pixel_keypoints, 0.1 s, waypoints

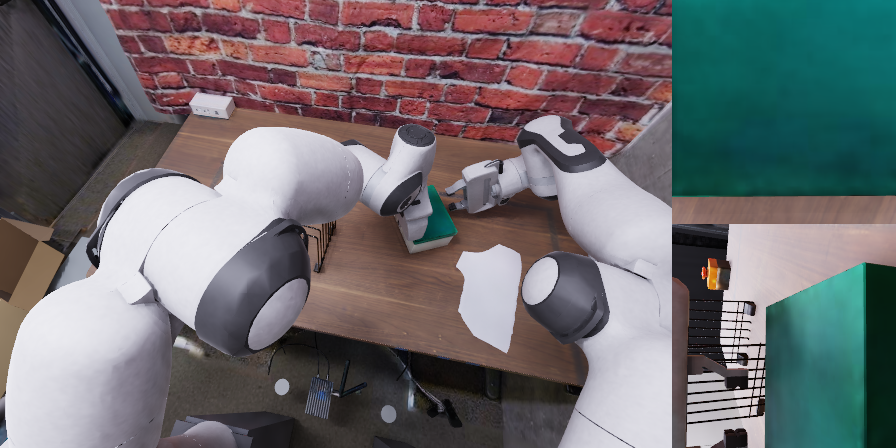R 307 -66 826, -90 36 24, 38 38 84, 78. L 163 -25 817, 5 49 87, 25 83 -49, 36. Camera 791, 0 -51 -86

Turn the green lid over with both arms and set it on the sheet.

R657439499610450495612477504 L568452527567506522558477526
